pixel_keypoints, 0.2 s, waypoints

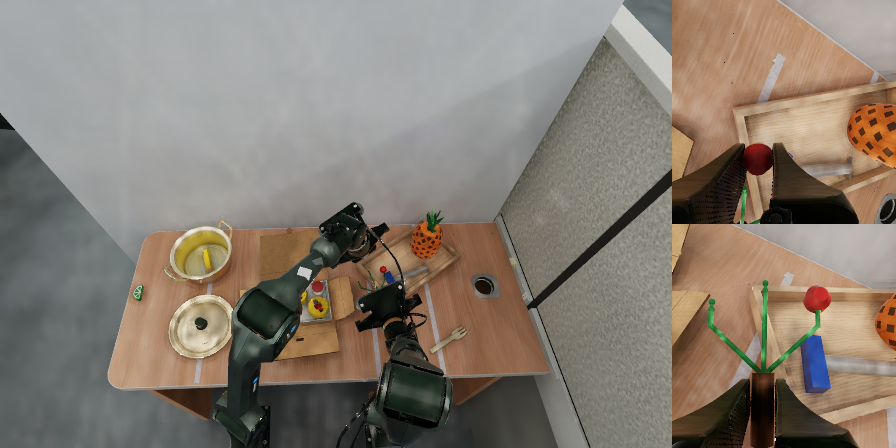R 118 194 1007, -11 -28 95, 91 -42 -1, 14. L 69 71 1007, 22 26 94, 82 -57 -3, 17. Camera 1001, 0 -56 -83

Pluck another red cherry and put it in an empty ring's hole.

R556646499540614499549606499 L517523496530534497521543497
